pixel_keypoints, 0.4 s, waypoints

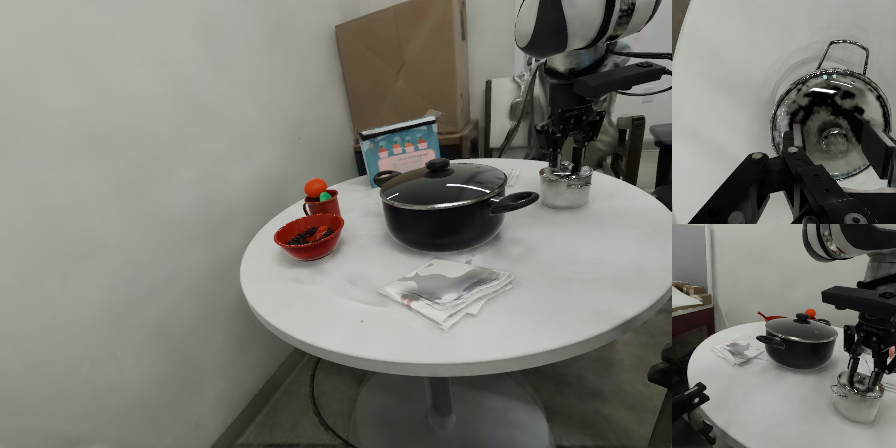R 479 -128 675, 21 89 39, -97 25 -6, 43. Camera 345, -21 -89 -40

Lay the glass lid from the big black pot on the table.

R734301482741388483717398483
